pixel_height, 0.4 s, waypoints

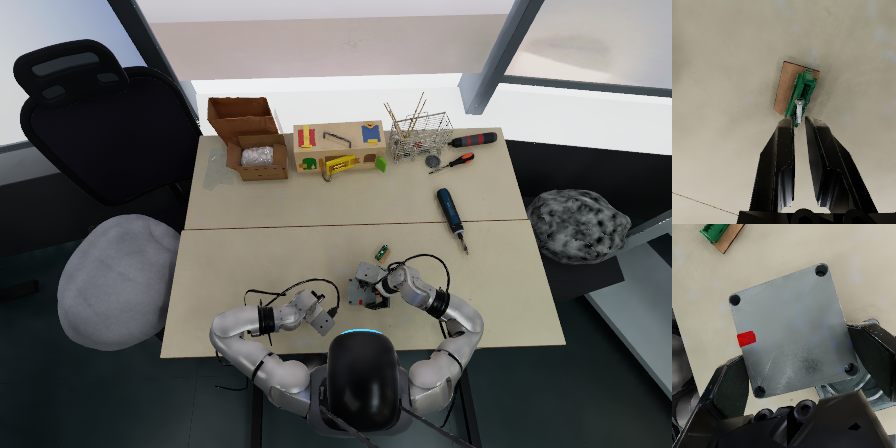R 82 959 221, -51 86 1, 3 1 100, 75. L -91 989 173, -6 100 5, -68 0 -73, 9. Camera 1040, -1 91 41, 100 1 0

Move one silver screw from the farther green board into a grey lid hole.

R367292082499499501460 L307312041500500500499
